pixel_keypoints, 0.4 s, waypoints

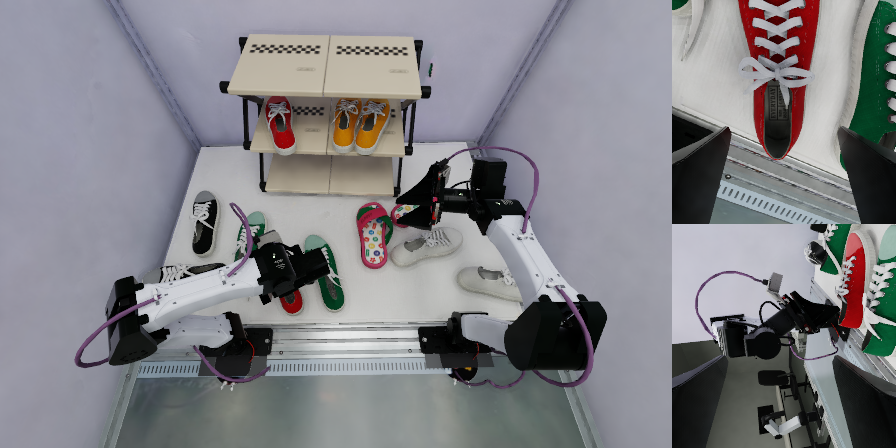R 158 -35 673, -95 -10 29, 21 49 85, 88. L -136 159 759, -22 4 97, 89 -40 22, 88. Camera 849, -1 -50 -86

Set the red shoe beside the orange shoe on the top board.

R619485500566459500566495500 L454597551472571542434598548
